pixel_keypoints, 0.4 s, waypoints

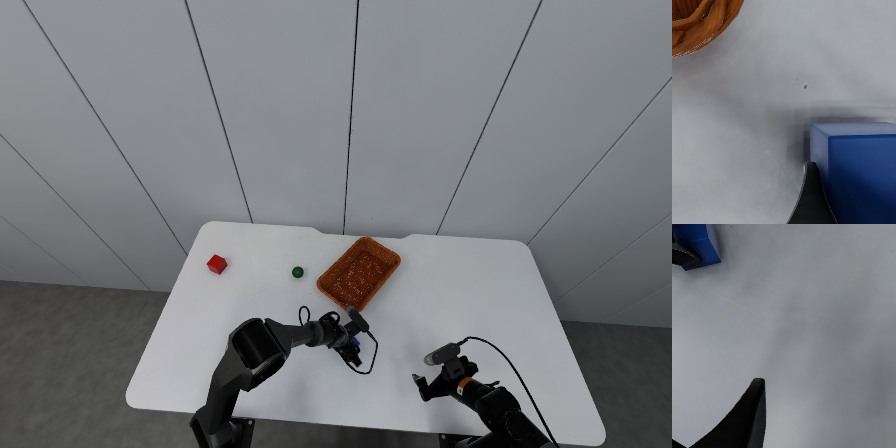R 256 385 796, -25 13 96, 91 -30 28, 98. L 36 383 951, 22 48 85, 61 61 -50, 48. Camera 1004, 2 -64 -77

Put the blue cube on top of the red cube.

R626744500576733499615702501 L503670502513683514509674491
